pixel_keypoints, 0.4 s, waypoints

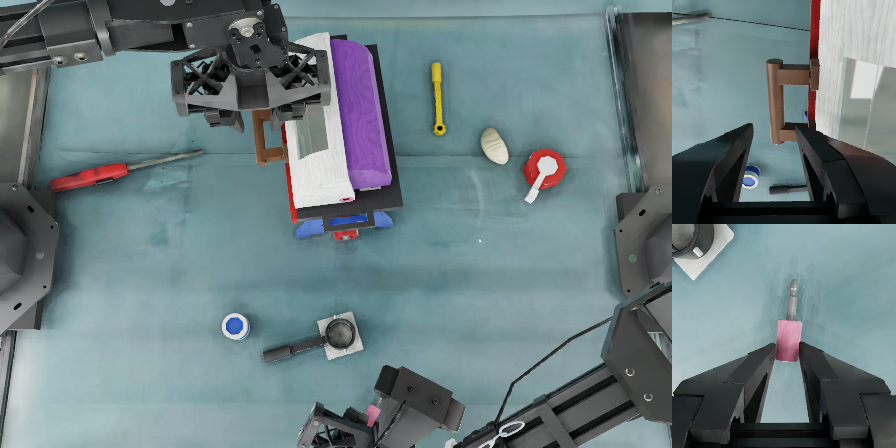R 39 242 705, 3 -9 100, 89 46 2, 14. L -88 -117 650, -6 25 97, 99 -10 9, 28. Camera 783, 0 -26 -97

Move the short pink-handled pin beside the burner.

R538869507527795506542806506 L412260500445340500397346500
